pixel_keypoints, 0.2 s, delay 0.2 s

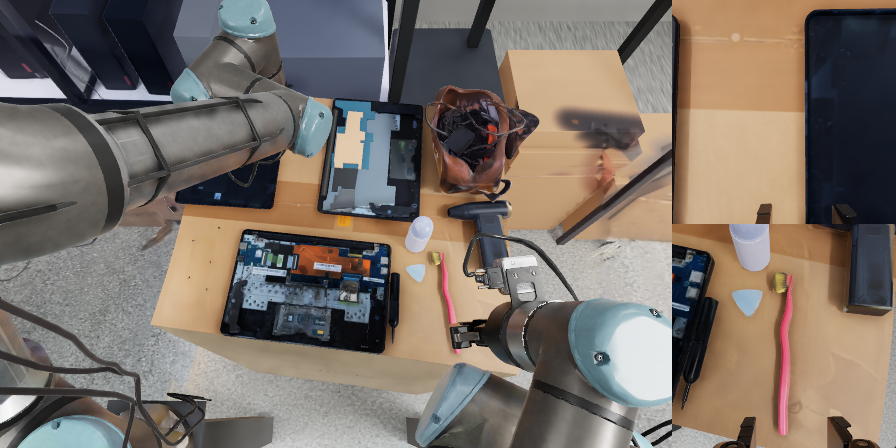R 212 153 610, -2 19 98, 99 -10 4, 48. L -115 -169 870, 4 41 91, -100 -5 7, 39. Camera 762, -1 -41 -91

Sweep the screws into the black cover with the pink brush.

R656616622611628598645623595 L359310494387371495413361466
